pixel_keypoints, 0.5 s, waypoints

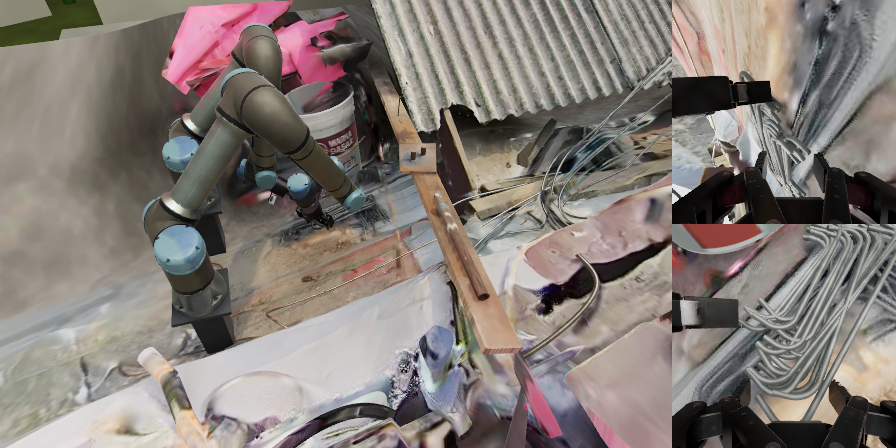R -67 2 1493, 18 42 89, 90 30 -33, 82. L -96 -86 1545, 88 45 13, -21 12 97, 52. Camera 1032, 0 -70 -72

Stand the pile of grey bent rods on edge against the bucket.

R476480499476497495491505503 L451450501475472500478467500
